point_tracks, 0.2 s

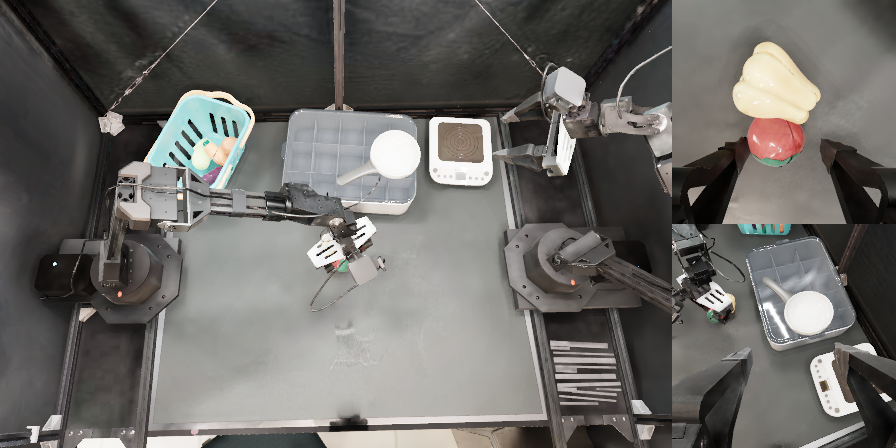R 283 -148 798, -74 -2 67, 30 -91 31, 71. L 23 81 1073, 13 48 87, 85 -51 15, 70. Camera 1069, 0 -35 -94
0: (581.8, 127.9, 0.718)
1: (499.0, 159.7, 0.784)
2: (509.2, 113.9, 0.812)
10: (339.6, 235.4, 0.969)
11: (362.8, 249.2, 1.080)
12: (329.2, 270.0, 1.066)

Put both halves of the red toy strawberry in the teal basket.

10: (338.2, 238.0, 0.979)
11: (360.1, 251.9, 1.092)
12: (326.3, 272.1, 1.076)
